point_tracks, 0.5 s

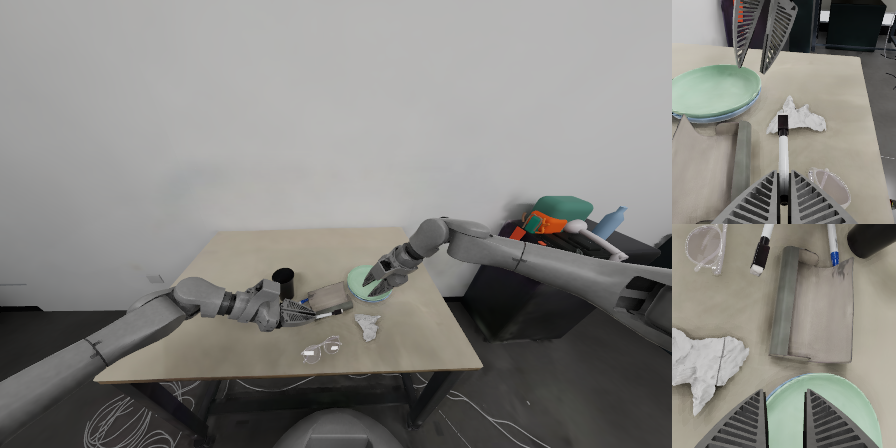R 118 234 698, -41 65 64, -43 -76 49, 31. L -78 295 618, 81 36 46, 24 52 -82, 7. Base. Camera 676, 1 -85 -53
0: (388.3, 272.8, 0.621)
1: (372.5, 295.6, 0.686)
2: (365.3, 282.6, 0.711)
10: (275.5, 310.7, 0.562)
11: (312.0, 320.2, 0.607)
12: (310.8, 312.5, 0.629)
base: (0.000, 0.000, 0.000)

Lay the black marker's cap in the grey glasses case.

0: (359.8, 276.1, 0.586)
1: (344.5, 307.3, 0.620)
2: (339.5, 293.2, 0.660)
10: (275.5, 310.8, 0.562)
11: (311.9, 319.2, 0.610)
12: (311.0, 313.5, 0.626)
